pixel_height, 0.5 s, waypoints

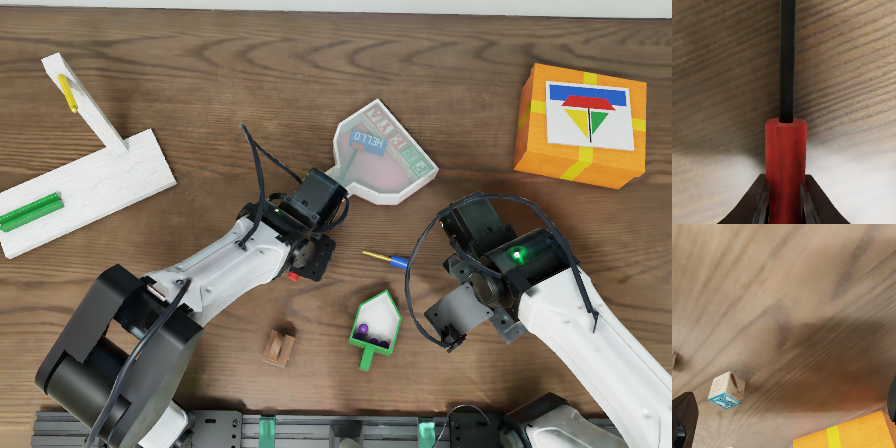R 233 777 170, 22 96 15, -59 2 81, 90. L -35 859 248, 9 98 20, 91 0 -42, 16. Camera 892, 2 95 33, 100 -2 0

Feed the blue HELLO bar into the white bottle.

R491291116500500500501 L313241031499498501484
